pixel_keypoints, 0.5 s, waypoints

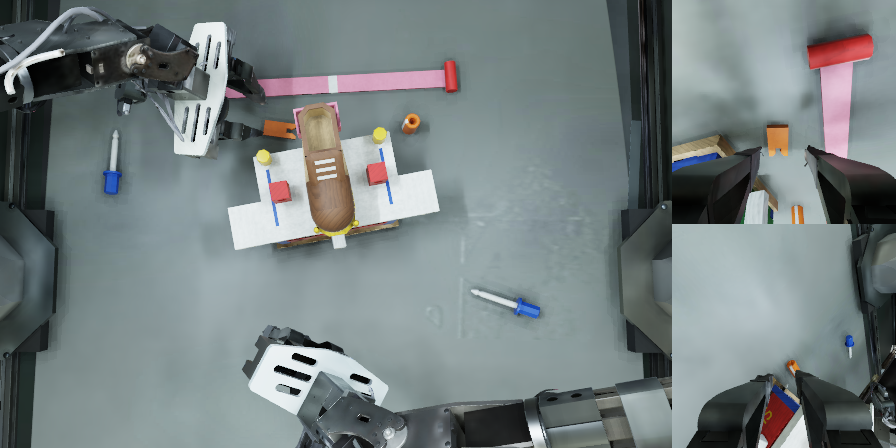R -61 125 575, -52 -20 83, -72 -43 -55, 18. L -102 -141 681, 38 10 92, 14 -99 5, 33. Camera 714, -1 -7 -100

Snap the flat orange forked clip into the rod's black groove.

R461771479421697479396683481 L365290500426306500419371499
